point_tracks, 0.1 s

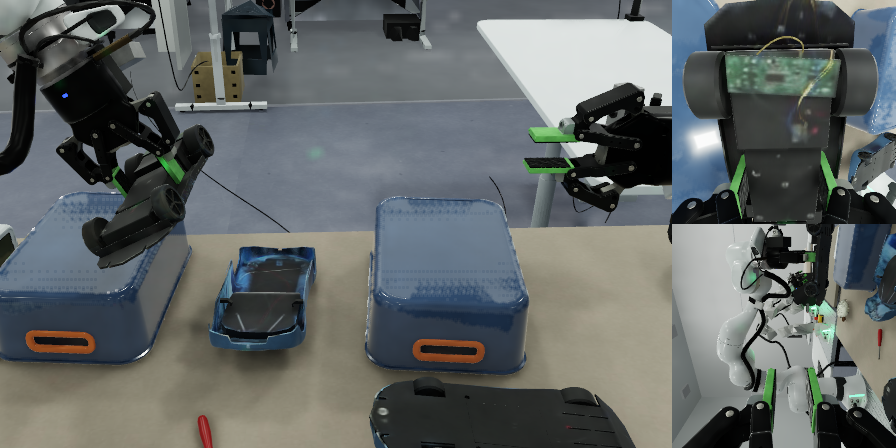R 210 -75 683, -100 1 -3, -1 86 51, 30. L -221 -47 810, 47 76 46, 88 -38 -27, 62. Camera 571, 0 -86 -52
0: (656.4, 149.5, 0.686)
1: (545.3, 127.8, 0.670)
2: (537.3, 172.7, 0.695)
10: (92.0, 102.4, 0.756)
11: (182.2, 171.9, 0.799)
12: (127.5, 198.6, 0.821)

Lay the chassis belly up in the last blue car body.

0: (641.3, 155.4, 0.680)
1: (528.4, 133.8, 0.664)
2: (521.2, 178.5, 0.689)
10: (99.3, 99.7, 0.747)
11: (185.3, 168.4, 0.791)
12: (160.0, 185.9, 0.805)
